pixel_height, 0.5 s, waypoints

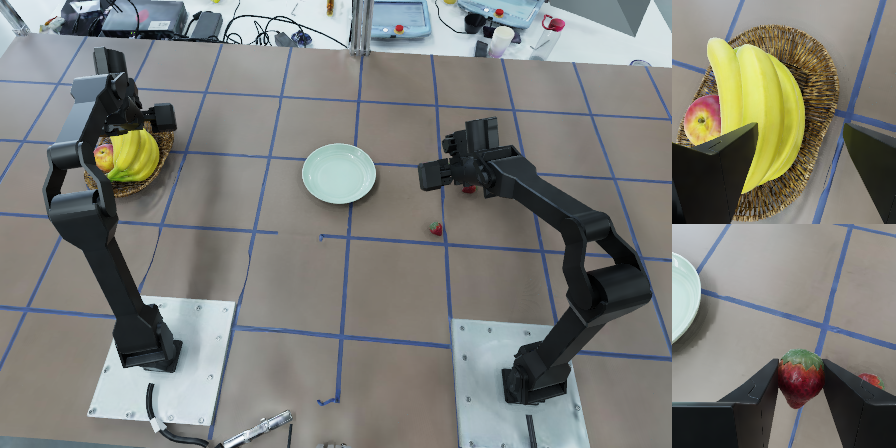R 269 725 541, -15 77 63, 97 0 23, 25. L -479 707 645, -23 87 43, 96 14 24, 59. Camera 853, 1 88 47, 100 -1 0

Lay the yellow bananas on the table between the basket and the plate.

R447169128500500500494 L127129151501487496499
